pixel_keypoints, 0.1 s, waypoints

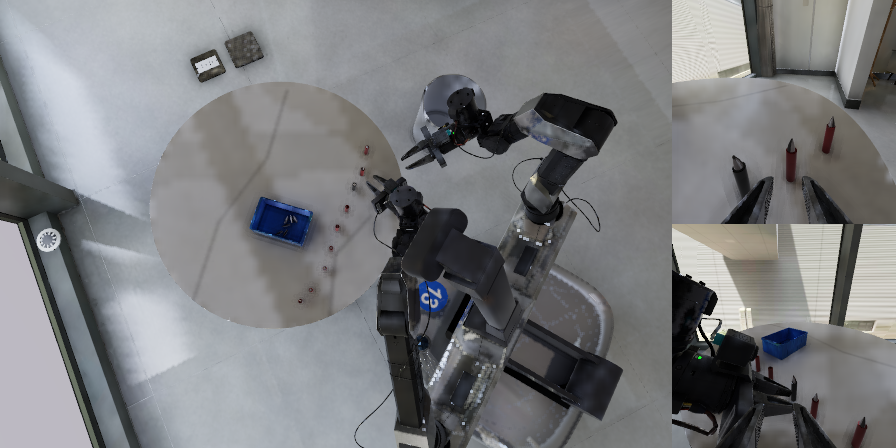R 180 -155 990, -84 46 29, -42 -89 17, 22. L 100 -113 1061, -55 -56 62, 77 -62 12, 22. Camera 1508, 0 -19 -98

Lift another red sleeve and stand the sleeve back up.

R615370500574415501569398500 L567473502545429504531445503
